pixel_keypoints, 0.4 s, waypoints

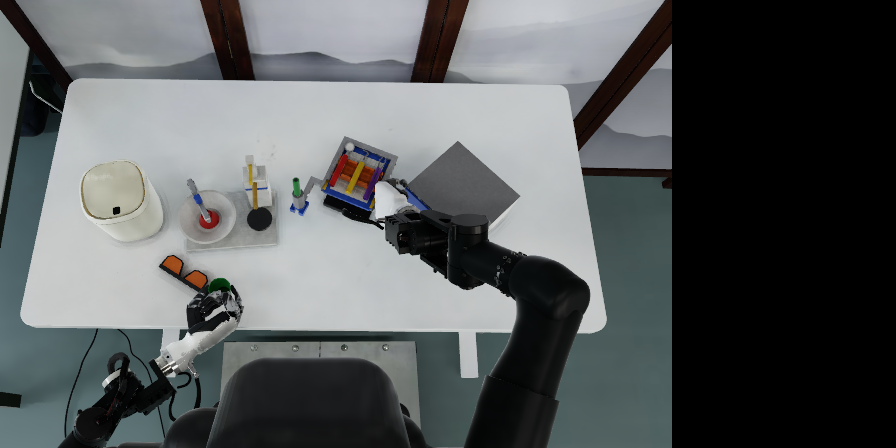R 157 -26 1143, 52 25 82, -78 -24 57, 21, tips -55 127 176, -62 173 194, -61 125 142, -81 131 131, -100 135 121. L -231 129 1111, -1 -63 77, 100 0 1, 38, tips 44 105 194, 51 171 207, 49 121 147, 71 121 140, 92 120 134. Camera 1165, 1 -36 -93

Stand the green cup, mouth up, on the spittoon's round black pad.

R550455500586486498566478502t500501500i500500500m500500500 L431569523425504518402521512
